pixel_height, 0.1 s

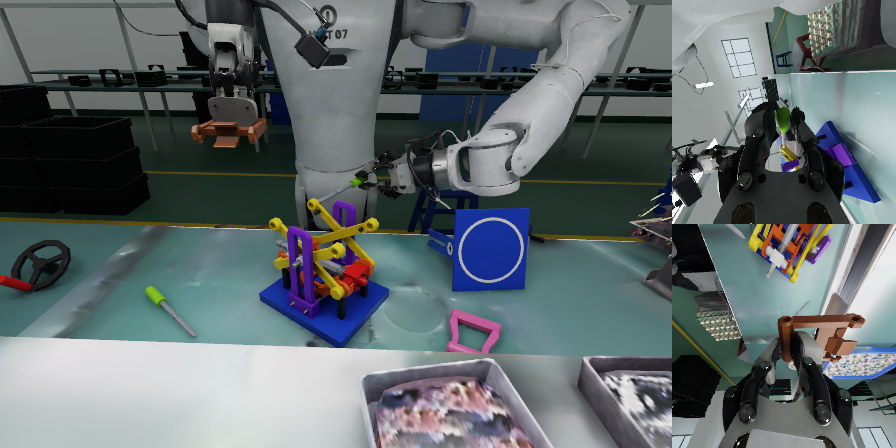R -134 91 453, -5 100 -5, 3 -5 -100, 18. L 56 243 628, -88 27 39, 23 96 -15, 17. Camera 394, 0 49 87, 100 0 0

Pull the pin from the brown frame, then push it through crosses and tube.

R249125297498482498482 L363179151500500500483
